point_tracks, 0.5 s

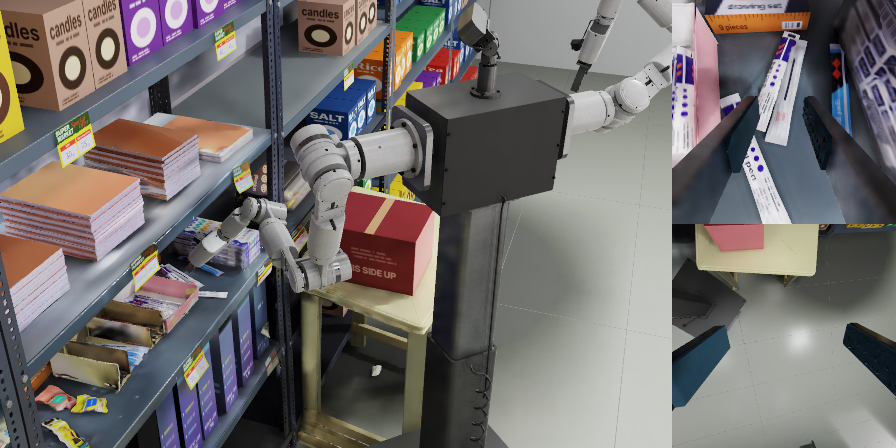R 668 -400 2287, -13 71 69, 45 -58 68, 94. L -396 113 2343, -56 48 68, 51 -45 74, 35. Base. Head 54 46. Camera 1348, 0 -86 -50
0: (595.6, 40.1, 2.203)
1: (575.0, 87.7, 2.248)
2: (585.3, 68.3, 2.325)
10: (214.5, 244.4, 2.262)
11: (201.0, 259.6, 2.364)
12: (188.6, 269.1, 2.323)
base: (0.000, 0.000, 0.000)
head: (0.948, 0.798)

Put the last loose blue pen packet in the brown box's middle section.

0: (595.6, 40.1, 2.203)
1: (575.0, 87.6, 2.248)
2: (585.4, 68.3, 2.325)
10: (230.5, 240.2, 2.314)
11: (219.3, 253.3, 2.421)
12: (205.7, 262.0, 2.383)
base: (0.000, 0.000, -0.002)
head: (0.947, 0.798)
